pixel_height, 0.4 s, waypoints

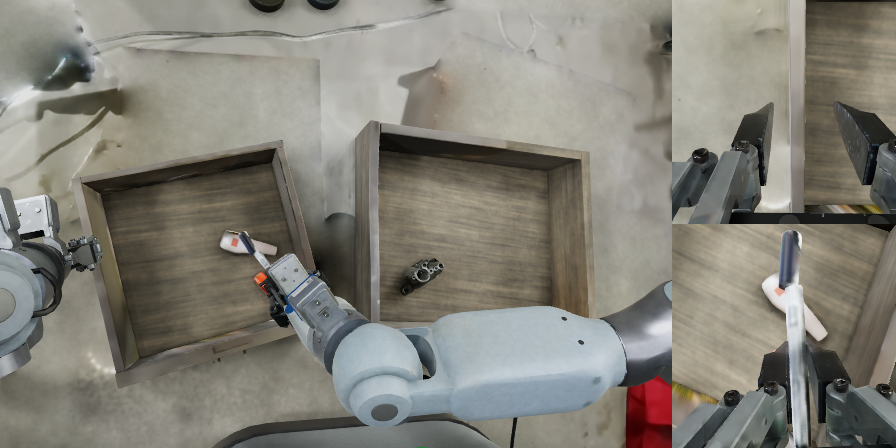R 57 726 5, -30 88 36, 77 0 63, 12. L -219 695 38, -5 98 20, 97 0 26, 39. Camera 871, 21 97 12, 98 -21 0

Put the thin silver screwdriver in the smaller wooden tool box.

R241275124500502499488 L079249176500500500499
